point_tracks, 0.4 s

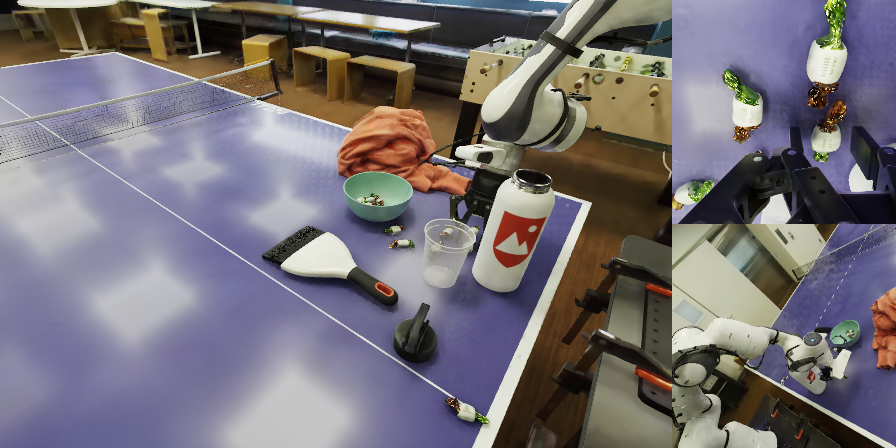R 295 41 795, -23 93 29, 82 34 -45, 41. Camera 506, 2 -81 -58
0: (488.0, 190.6, 0.760)
1: (455.6, 237.4, 0.808)
2: (483.1, 247.6, 0.781)

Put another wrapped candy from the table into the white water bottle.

0: (487.6, 190.8, 0.759)
1: (464.4, 240.9, 0.800)
2: (473.5, 244.3, 0.790)
